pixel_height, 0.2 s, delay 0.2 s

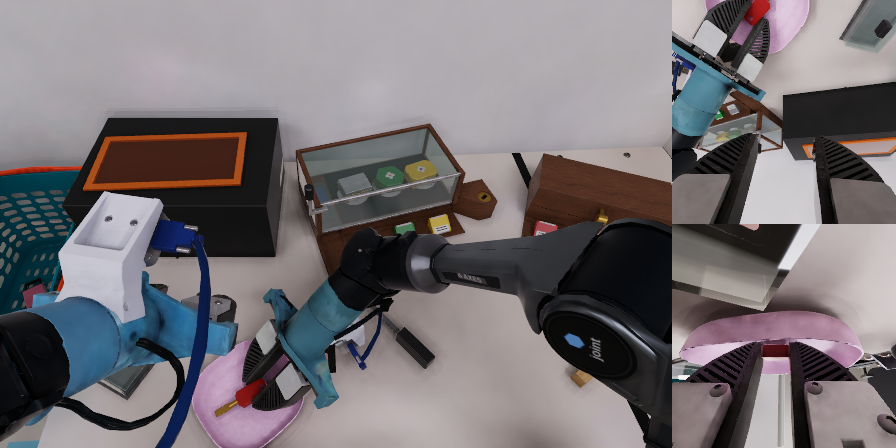R -103 584 197, -62 72 -32, 48 2 -88, 22. L -148 387 216, 13 77 63, -98 0 20, 48. Camera 752, 0 77 63, 100 0 0

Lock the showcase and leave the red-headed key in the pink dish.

R257387170500500500514 L187302365500500500501
